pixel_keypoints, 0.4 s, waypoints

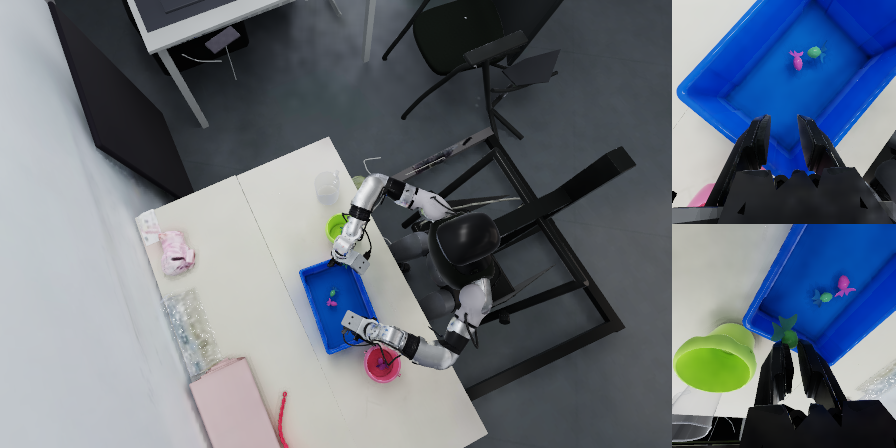R 14 124 1314, -6 39 92, -54 76 -35, 15. L 63 323 1284, -41 3 91, 47 -85 23, 29. Camera 1427, 0 -30 -95

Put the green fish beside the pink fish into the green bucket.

R506488537508502534504510539 L519633539508610536498633534
